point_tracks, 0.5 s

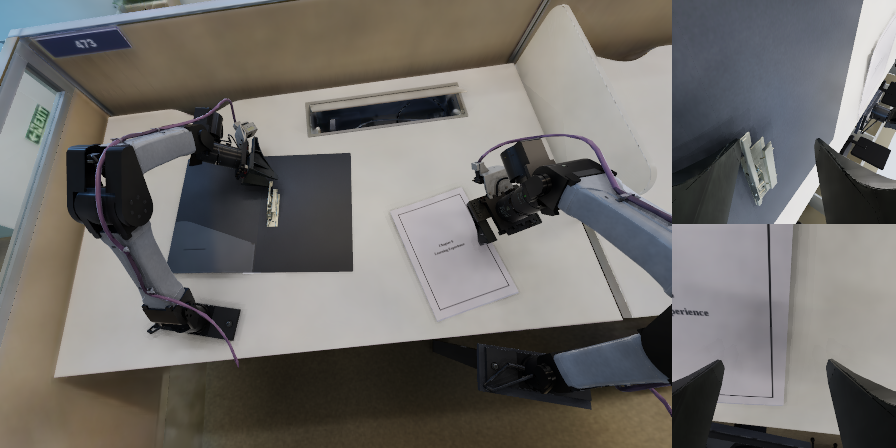R 385 24 665, 3 26 97, 94 -34 6, 76. L -187 -130 780, 85 13 52, 53 -24 -81, 55. Camera 715, -7 -33 -94
0: (526.9, 220.7, 0.549)
1: (477.1, 240.8, 0.662)
2: (512.9, 227.3, 0.668)
10: (225.7, 168.3, 0.718)
11: (274.8, 173.2, 0.750)
12: (265.8, 183.2, 0.811)

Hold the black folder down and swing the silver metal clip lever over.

0: (524.3, 218.2, 0.560)
1: (474.6, 235.9, 0.675)
2: (510.3, 223.3, 0.680)
10: (225.7, 168.3, 0.718)
11: (274.8, 173.1, 0.750)
12: (265.7, 183.2, 0.811)
